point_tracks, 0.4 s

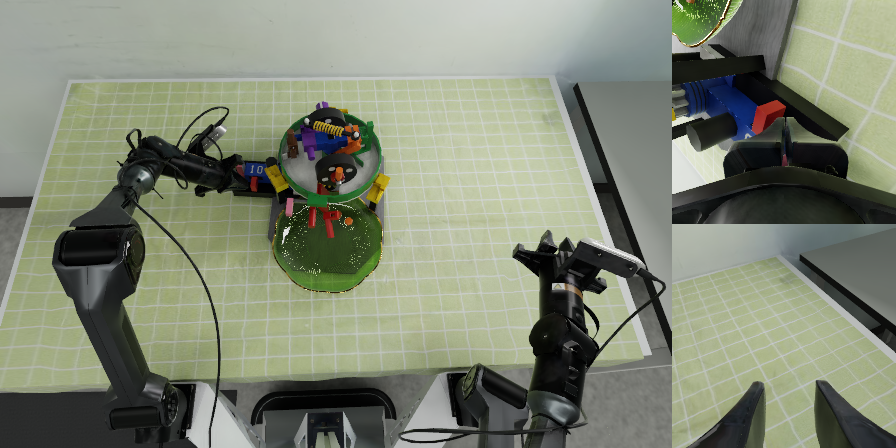R 385 31 698, 35 -57 74, 91 40 -13, 26. L -215 -94 921, 59 15 80, -75 47 47, 0. Camera 868, 3 -41 -91
0: (560.1, 288.9, 0.610)
1: (543.2, 236.2, 0.701)
2: (568.6, 246.7, 0.696)
10: (198.2, 170.1, 0.825)
11: (240.2, 185.5, 0.926)
12: (245.8, 181.1, 0.916)

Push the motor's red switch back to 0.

0: (560.3, 288.9, 0.610)
1: (543.0, 236.0, 0.701)
2: (569.0, 246.8, 0.696)
10: (201.0, 170.6, 0.825)
11: (242.6, 185.8, 0.925)
12: (248.2, 181.4, 0.916)
